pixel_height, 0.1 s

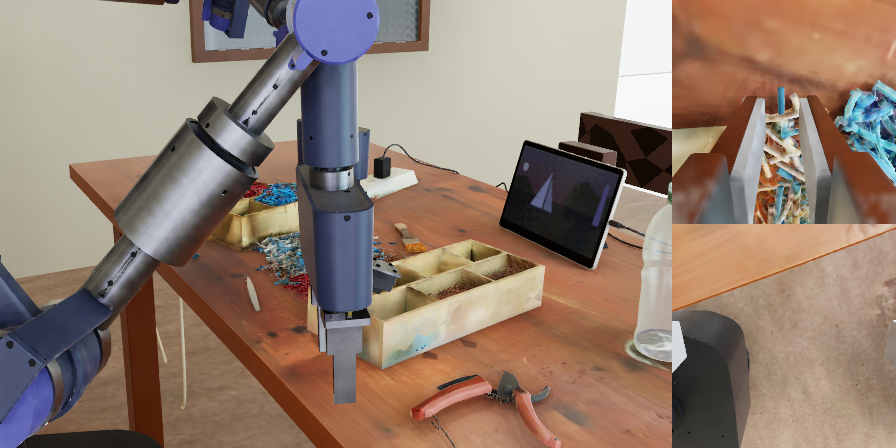R 2 342 659, 3 100 1, 15 1 -99, 90. L -6 427 1381, -1 100 0, 67 1 -74, 15. Camera 452, 0 30 95, 100 -1 0

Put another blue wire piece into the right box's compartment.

R335362110 L331219022500500500501
